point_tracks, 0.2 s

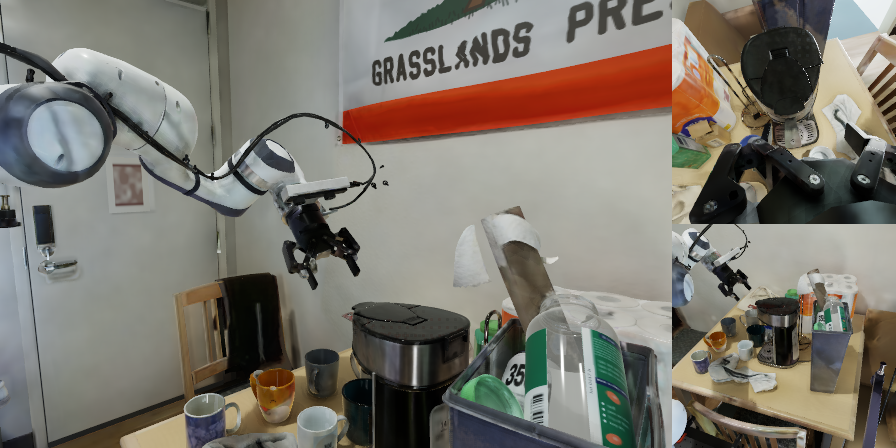R 3 107 706, 44 76 -49, -86 19 -47, 88. Camera 540, 0 -99 -12
0: (311.5, 232.0, 0.765)
1: (361.3, 273.8, 0.732)
2: (311.6, 289.1, 0.681)

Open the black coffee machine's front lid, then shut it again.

0: (313.0, 233.0, 0.775)
1: (363.8, 272.0, 0.743)
2: (317.1, 285.9, 0.684)
